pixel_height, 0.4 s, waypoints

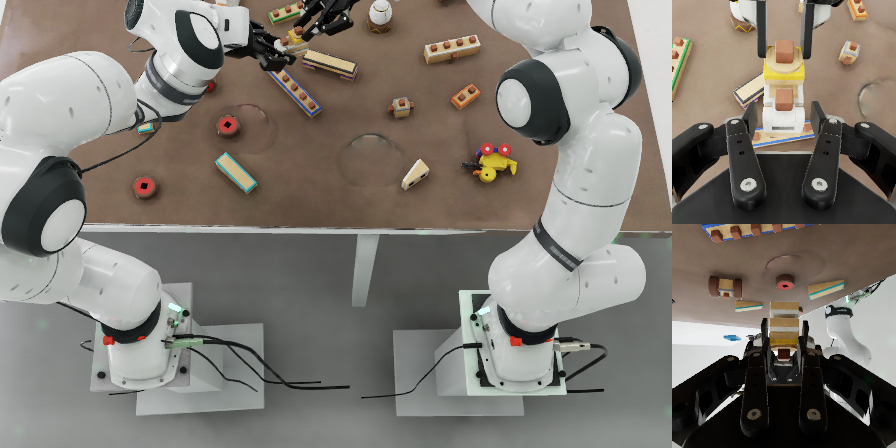R -67 950 795, -72 55 -43, 49 -2 -87, 31. L -108 984 769, 64 70 30, 49 -7 -87, 53. Camera 1153, 0 93 36, 100 0 0

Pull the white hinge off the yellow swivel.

R306034195497498514469 L288050175514496492499
